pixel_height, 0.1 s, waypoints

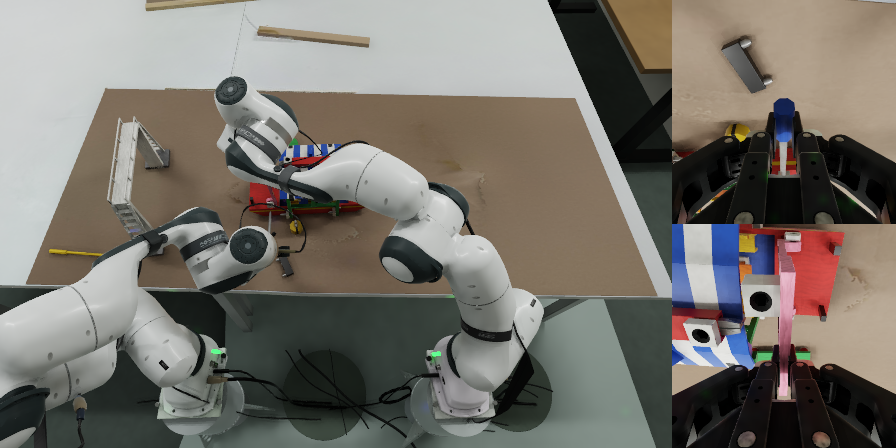R -188 931 701, 3 96 26, -99 6 -10, 9. L -171 1023 436, -4 94 35, -100 -3 -5, 16. Camera 1126, 2 89 46, 100 -2 0

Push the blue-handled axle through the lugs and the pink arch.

R264154194500500500491 L268254104500500500484
